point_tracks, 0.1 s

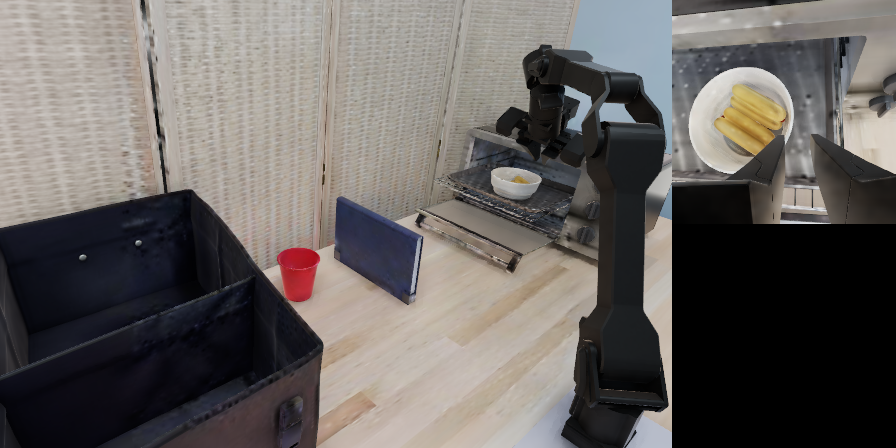R 433 -139 968, 31 51 80, 65 50 -57, 15. Camera 513, 5 -89 -45
0: (544.6, 118.7, 0.872)
1: (533.7, 154.9, 0.978)
2: (548.9, 161.9, 0.958)

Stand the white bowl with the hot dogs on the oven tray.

done
